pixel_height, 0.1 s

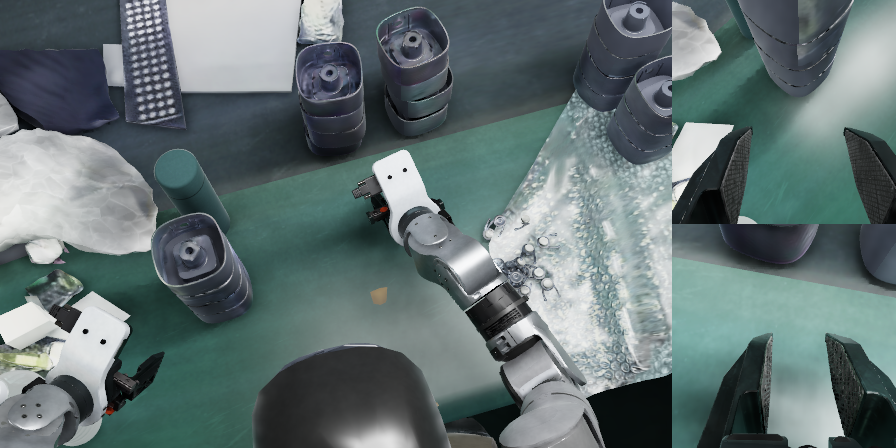R -4 887 405, -33 59 74, 91 -2 42, 28. L -279 766 172, 26 74 62, 87 9 -48, 52. Camera 919, -7 93 37, 100 8 0

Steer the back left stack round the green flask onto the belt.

R403211054502480503522 L168336105507501493499
